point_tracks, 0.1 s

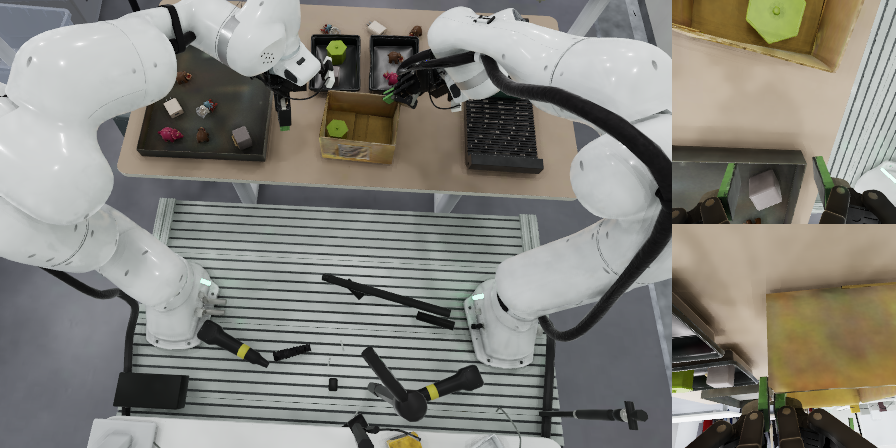R 135 -320 1070, -64 18 75, -14 93 -34, 4. L -128 -260 1025, -6 46 89, 16 88 -44, 64. Camera 988, 0 -34 -94
0: (427.7, 75.9, 0.981)
1: (390.0, 92.9, 1.074)
2: (389.1, 100.7, 1.066)
10: (280.3, 78.4, 0.918)
11: (285.0, 130.0, 1.006)
12: (281.1, 103.0, 1.043)

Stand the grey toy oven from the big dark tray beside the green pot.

0: (427.7, 75.8, 0.981)
1: (389.8, 93.5, 1.074)
2: (389.1, 100.1, 1.067)
10: (257.6, 89.3, 0.942)
11: (265.0, 137.4, 1.034)
12: (257.1, 110.3, 1.066)
